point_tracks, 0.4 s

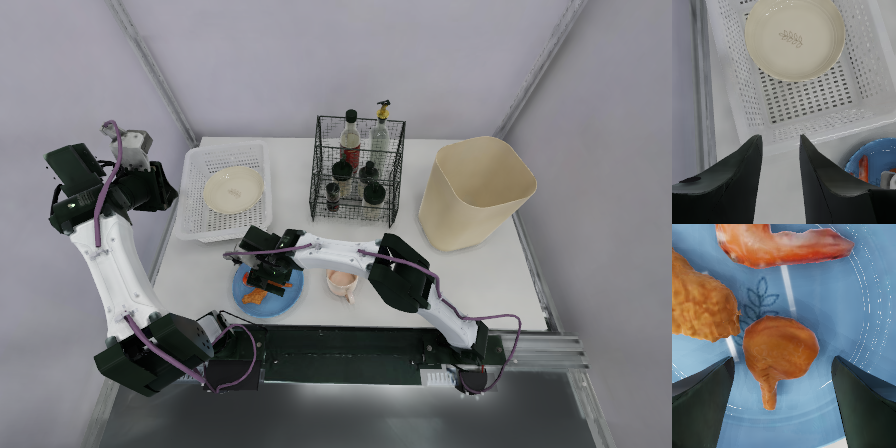R -165 156 856, -41 39 83, 21 -84 50, 71. L -387 -75 687, 9 -42 90, 99 8 -6, 26. Camera 837, -1 -51 -86
0: (290.4, 267.5, 0.757)
1: (273.3, 293.8, 0.834)
2: (283.2, 264.2, 0.879)
10: (130.4, 211.4, 0.578)
11: (177.1, 191.9, 0.685)
12: (157.7, 190.5, 0.688)

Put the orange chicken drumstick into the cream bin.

0: (289.3, 267.6, 0.758)
1: (271.4, 293.4, 0.834)
2: (281.6, 263.7, 0.879)
10: (130.3, 211.3, 0.578)
11: (177.1, 191.9, 0.685)
12: (157.7, 190.4, 0.688)
